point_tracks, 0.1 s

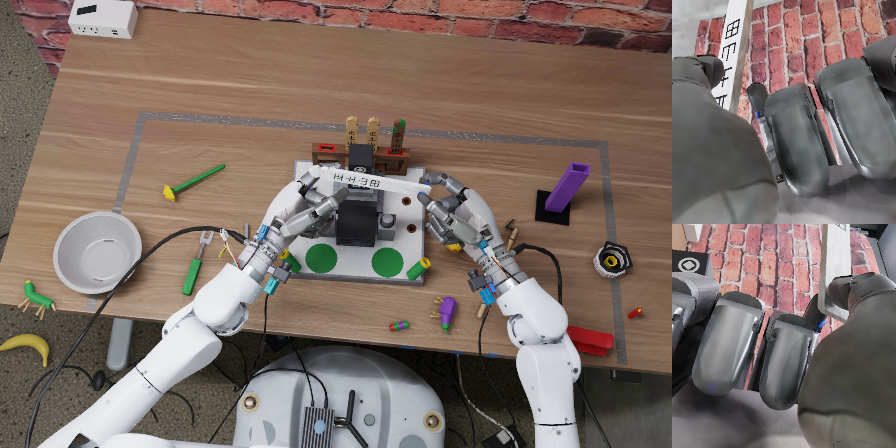R 138 -55 1150, -89 -35 -28, -2 65 -76, 4, tips -19 -156 233, -17 -167 234, -2 -142 143, 18 -144 136, 36 -150 126. L 14 -62 1146, 95 -20 -24, 4 -68 73, 24, tips -44 147 230, -44 178 231, -14 143 136, 7 145 130, 26 152 122. Camera 1352, 0 -38 -92
0: (482.1, 216.6, 1.183)
1: (420.1, 185.9, 1.159)
2: (421.1, 195.1, 1.141)
3: (-0.019, -0.156, 0.233)
4: (-0.017, -0.167, 0.234)
5: (-0.002, -0.142, 0.143)
6: (0.018, -0.144, 0.136)
7: (0.036, -0.150, 0.126)
10: (276.0, 201.1, 1.175)
11: (344.9, 177.1, 1.162)
12: (344.0, 194.4, 1.130)
13: (-0.044, 0.147, 0.230)
14: (-0.044, 0.178, 0.231)
15: (-0.014, 0.143, 0.136)
16: (0.007, 0.145, 0.130)
17: (0.026, 0.152, 0.122)

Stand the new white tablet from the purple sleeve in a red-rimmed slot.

0: (479.3, 218.6, 1.187)
1: (418.0, 188.3, 1.160)
2: (418.9, 195.8, 1.145)
10: (278.5, 200.5, 1.175)
11: (347.3, 176.8, 1.161)
12: (346.5, 193.5, 1.131)
